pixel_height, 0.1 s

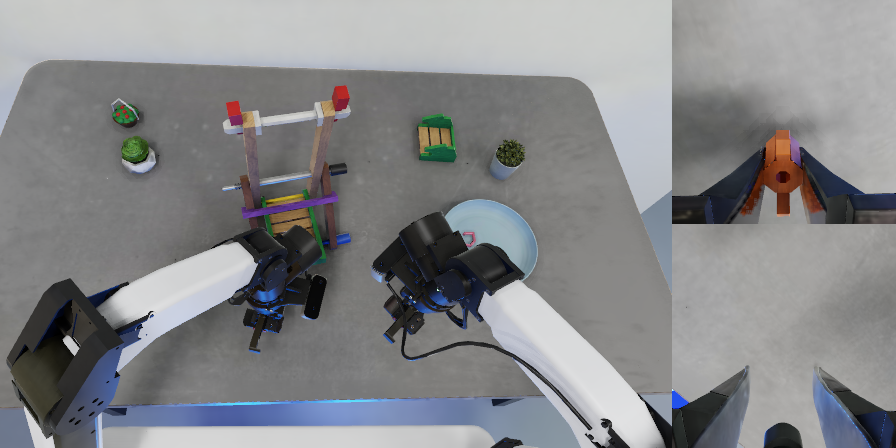R 170 709 250, -10 98 18, 69 -6 72, 37. L -55 803 256, -1 100 0, -21 0 -98, 21. Camera 842, 7 88 48, 100 -8 0

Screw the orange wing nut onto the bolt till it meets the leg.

R409303134500500500499 L267313056499500501479
